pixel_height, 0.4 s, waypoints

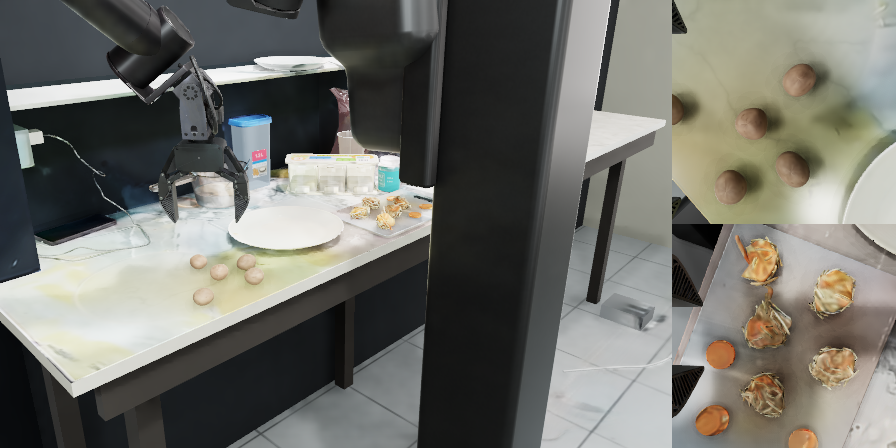R 187 410 1347, -6 100 5, 39 -3 92, 42. L -227 399 1001, 0 100 0, 100 0 2, 103. Camera 517, 0 36 93, 100 -1 0

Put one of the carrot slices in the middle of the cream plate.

R415196057496451492499 L208228118
